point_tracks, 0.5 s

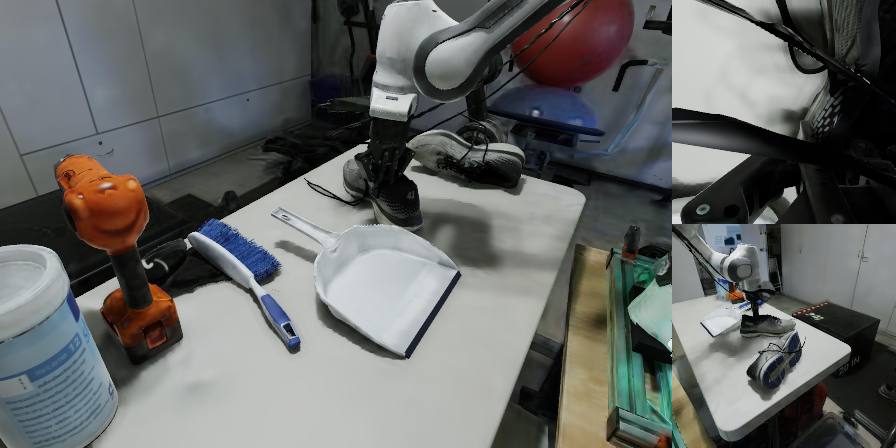R 91 -69 823, -8 85 52, 86 -20 47, 19. Camera 451, 3 -84 -54
0: (388.9, 134.3, 0.761)
1: (372.3, 192.2, 0.814)
2: (387.5, 189.2, 0.832)

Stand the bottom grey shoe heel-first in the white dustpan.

0: (394.4, 99.1, 0.708)
1: (380.2, 161.9, 0.770)
2: (390.1, 161.6, 0.775)
